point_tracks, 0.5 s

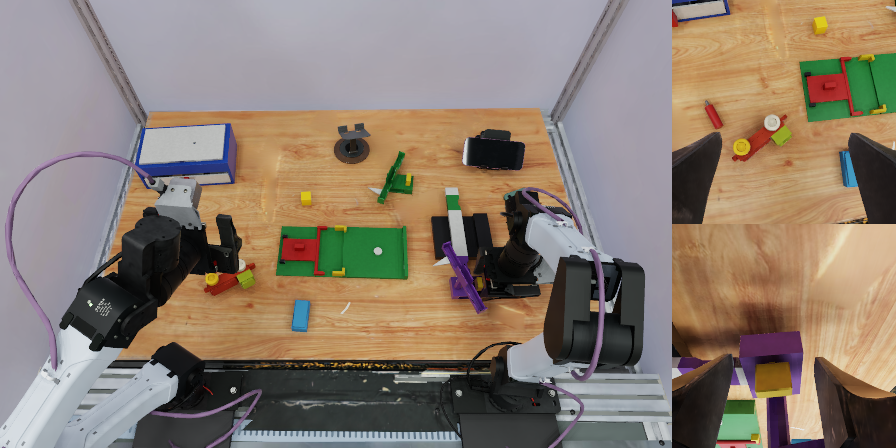R 311 128 990, 2 54 84, -2 84 -54, 59. L -216 25 813, 20 -50 84, 98 10 -17, 90. Camera 958, -2 -52 -85
0: (497.9, 257.4, 0.889)
1: (479.9, 267.9, 1.011)
2: (485.4, 301.7, 0.969)
10: (178.5, 279.6, 0.712)
11: (241.7, 241.5, 0.803)
12: (182.5, 234.9, 0.823)

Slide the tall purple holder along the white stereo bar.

0: (497.0, 259.7, 0.897)
1: (478.8, 270.5, 1.019)
2: (484.5, 304.4, 0.975)
10: (178.5, 279.5, 0.712)
11: (241.7, 241.3, 0.803)
12: (182.6, 234.8, 0.822)
